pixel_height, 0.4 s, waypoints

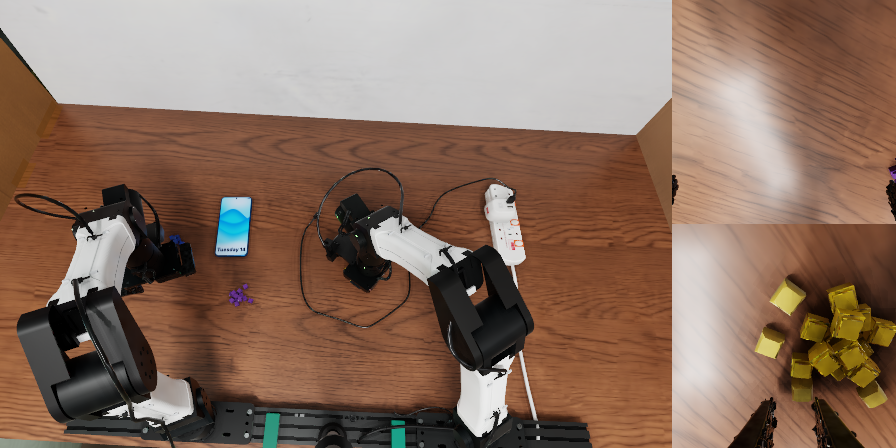R 85 865 308, -1 100 -1, 61 1 79, 16. L -326 798 278, 1 100 -1, 94 0 34, 94. Camera 884, 2 89 46, 100 -2 0

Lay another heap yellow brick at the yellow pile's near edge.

R386267058508524504496 L166281086500500500501
